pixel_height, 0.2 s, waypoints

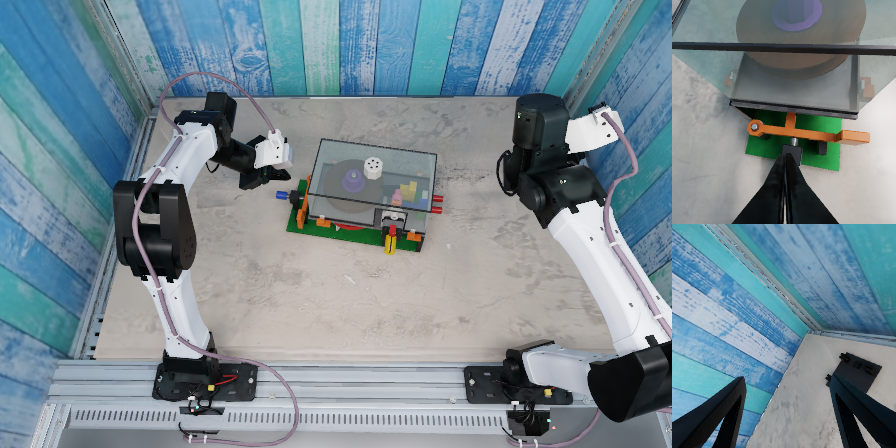R 371 591 535, 58 27 77, 48 65 -59, 60. L -124 806 580, 70 70 10, -1 14 -99, 0. Camera 949, -1 87 49, 100 2 0

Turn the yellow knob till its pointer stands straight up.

R563119358 L285161199535492509500
